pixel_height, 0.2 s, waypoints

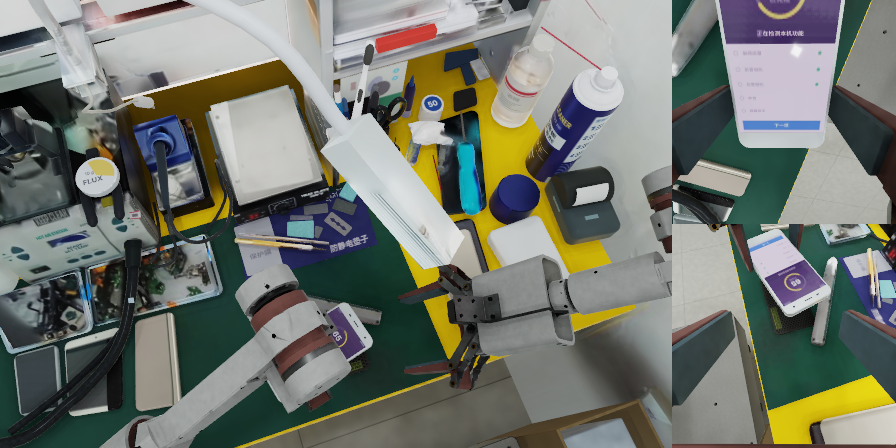R 84 675 146, -69 72 -3, -3 1 100, 76. L -52 731 121, 0 100 -1, 54 -1 -84, 67. Camera 808, 0 92 39, 100 0 0

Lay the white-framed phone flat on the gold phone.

R405339131501497498502 L306358079500528500488
